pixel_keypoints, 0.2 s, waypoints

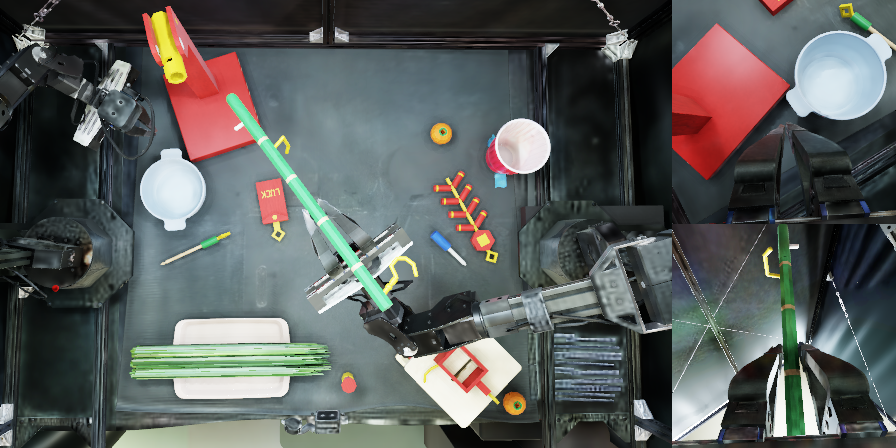R -24 -15 625, -57 -78 -27, -80 60 -2, 13. L -333 -169 910, 49 32 81, -46 88 -7, 0. Camera 1005, 2 -6 -100

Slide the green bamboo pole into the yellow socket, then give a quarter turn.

R533591499487475499474489500 L274317569327370560331357560
